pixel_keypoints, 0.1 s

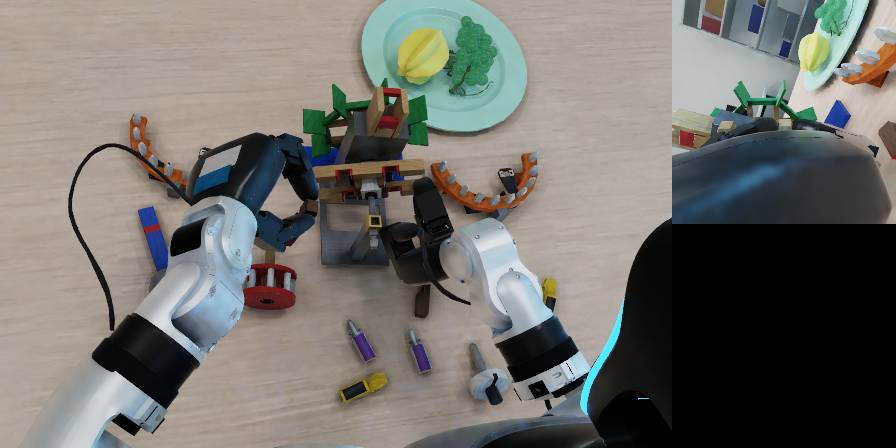R 95 -41 759, -17 -88 44, 14 42 90, 11, tips -32 77 130, -33 95 124, -59 42 53. L -31 -15 640, 67 32 67, 11 -94 34, 13, tips 23 74 117, 24 94 119, 54 44 49. Camera 728, 19 -41 -89

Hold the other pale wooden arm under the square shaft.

R607589500581441507582453493t500500500i500500500 L376417554484458523483485530t500500500i500500500
